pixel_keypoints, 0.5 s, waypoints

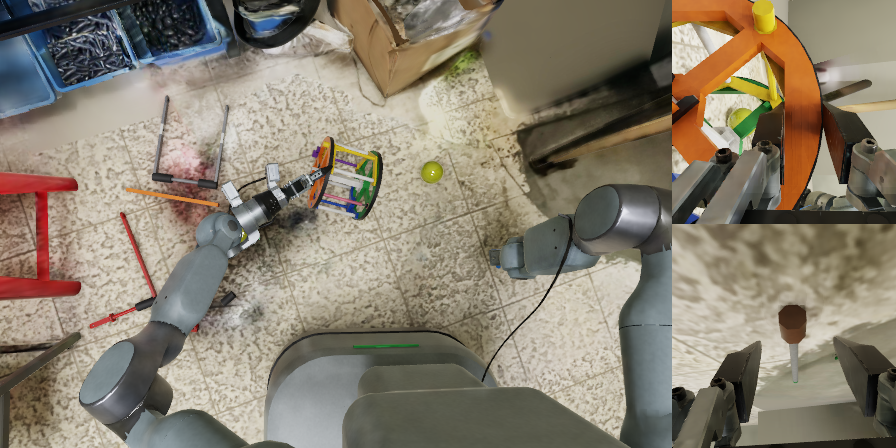R 618 73 1113, 62 -3 79, -10 -99 3, 49. L -21 -133 903, 81 -53 24, 28 -1 -96, 23. Camera 1105, 9 -5 -100

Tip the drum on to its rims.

R697542500707556500704517500 L442460529481414526479416502
